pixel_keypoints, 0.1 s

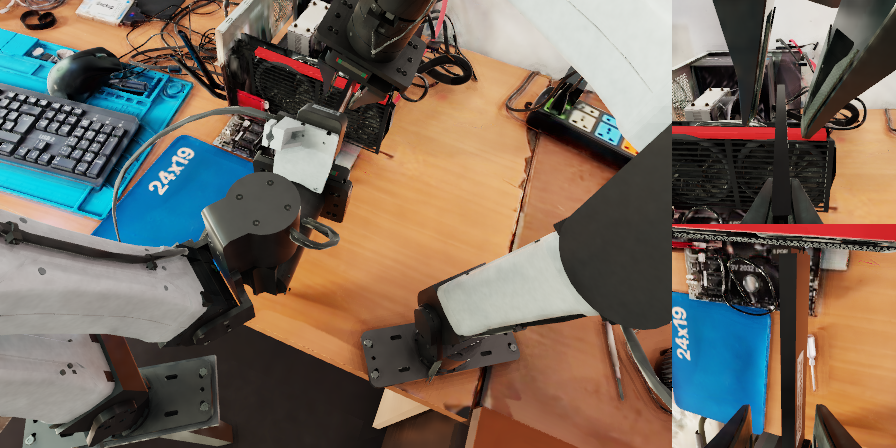R 8 -153 485, -33 30 90, 87 46 17, 30. L -10 -103 487, 32 -80 50, 94 32 -9, 7. Camera 564, 7 -49 -87

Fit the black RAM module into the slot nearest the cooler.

R553195511490294509525323507 L452491500499372501484363499
